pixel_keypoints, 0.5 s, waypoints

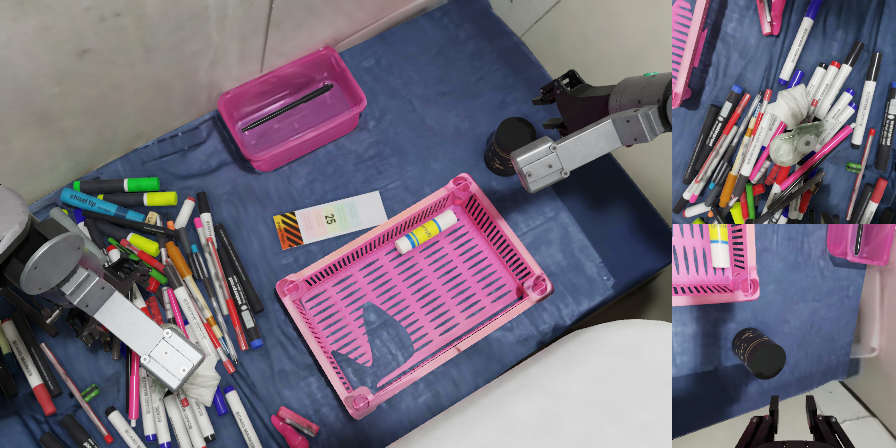R 261 -138 833, -28 -13 95, -44 -86 -24, 25. L -246 94 776, 0 30 95, -61 76 -24, 65. Camera 900, 0 -35 -94

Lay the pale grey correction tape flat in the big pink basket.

R776327500717354499706310500 L262568535268648527334612512
